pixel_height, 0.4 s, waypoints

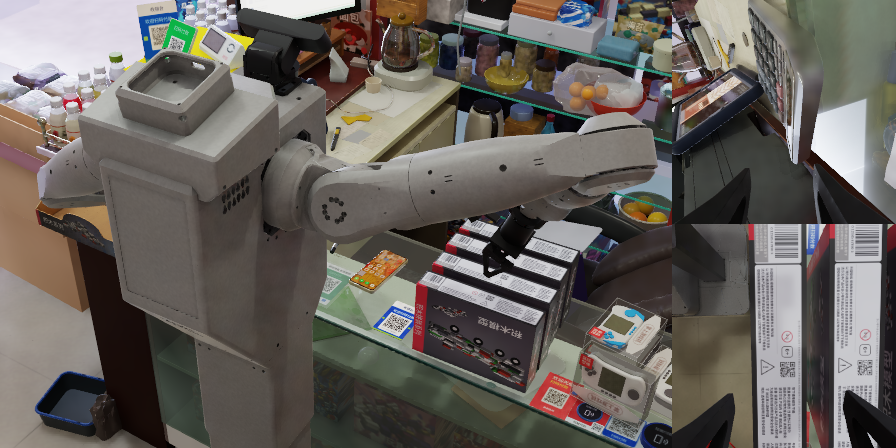R 331 1178 1524, -30 94 19, 52 0 85, 67. L -241 1389 2163, 39 45 80, -41 87 -29, 38. Base. Head 0 55. Camera 1466, 0 58 82, 100 0 0

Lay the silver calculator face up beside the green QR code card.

R495264287499500500501 L249183077500500500499 B500500500
